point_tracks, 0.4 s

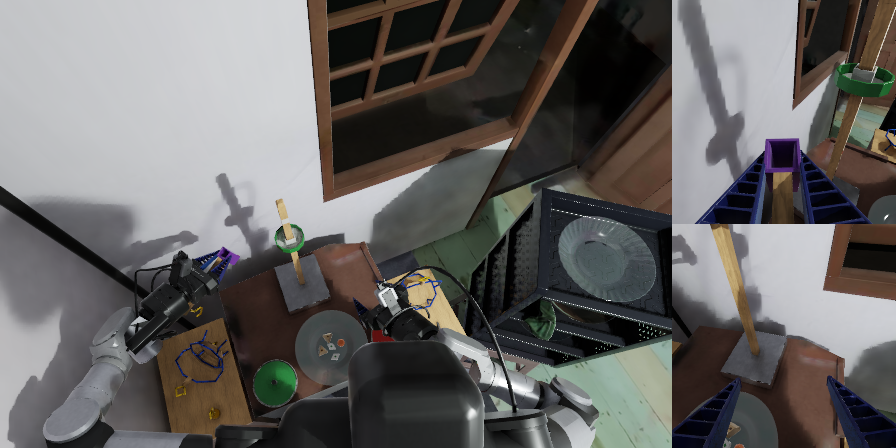R 83 181 1077, -55 -42 72, 79 -54 29, 78. L -294 81 1053, 57 -62 54, 82 49 -31, 29. Camera 1342, -1 -46 -89
0: (396.1, 317.4, 0.990)
1: (352.6, 302.1, 1.063)
2: (380.5, 280.5, 1.091)
10: (189.5, 286.6, 0.989)
11: (231.4, 259.5, 1.046)
12: (217.8, 250.0, 1.061)

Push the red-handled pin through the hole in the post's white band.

0: (411.4, 332.5, 1.011)
1: (371.0, 313.5, 1.091)
2: (396.5, 296.5, 1.114)
10: (189.5, 286.7, 0.989)
11: (227.3, 256.7, 1.050)
12: (221.8, 252.8, 1.057)
